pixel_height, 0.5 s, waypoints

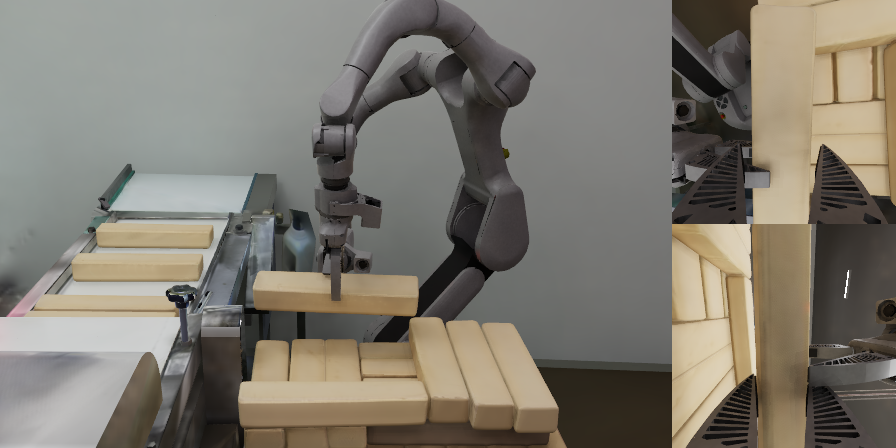R -20 706 1519, -8 -6 -100, 1 -100 5, 66. L 4 680 1495, 2 99 17, -8 17 -98, 99. Camera 876, 0 34 94, 100 0 0

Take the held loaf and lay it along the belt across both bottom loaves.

R327288168501500499496 L338269232500500500502
